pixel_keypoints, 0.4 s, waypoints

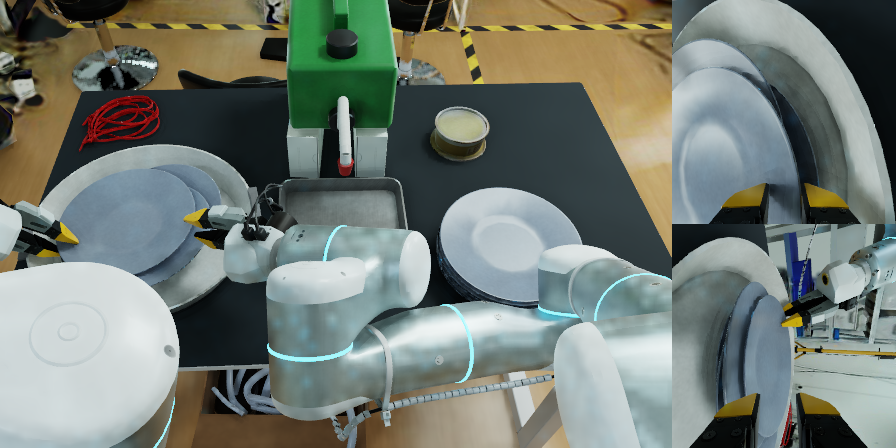R -230 6 927, -88 -5 47, -31 -70 -65, 29. L -470 38 984, 50 36 79, -76 61 20, 24. Camera 845, 1 -63 -78

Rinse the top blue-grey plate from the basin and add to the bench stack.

R420511500368521501353487497 L155492489224530485231518488
